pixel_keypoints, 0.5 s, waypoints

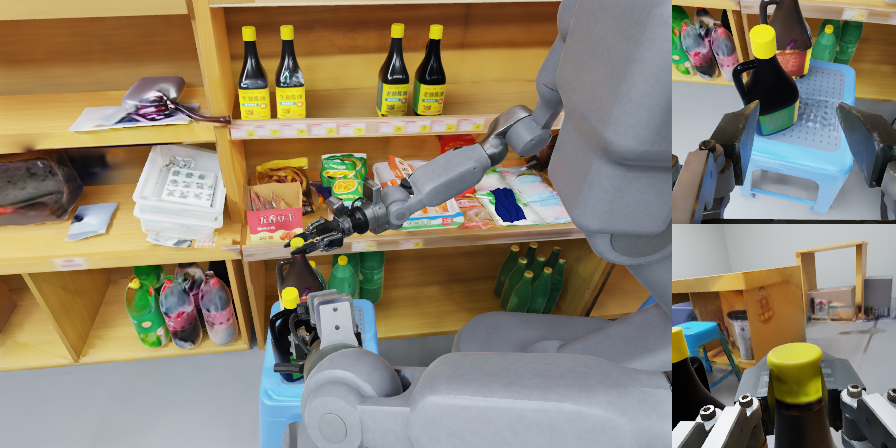R -98 55 982, -82 35 -44, -57 -50 66, 29. L -25 166 709, -15 -1 99, 98 -12 14, 51. Camera 870, -1 -79 -61

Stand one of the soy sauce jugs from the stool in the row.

R501498488459530496454522478 L493687500507649500460660500
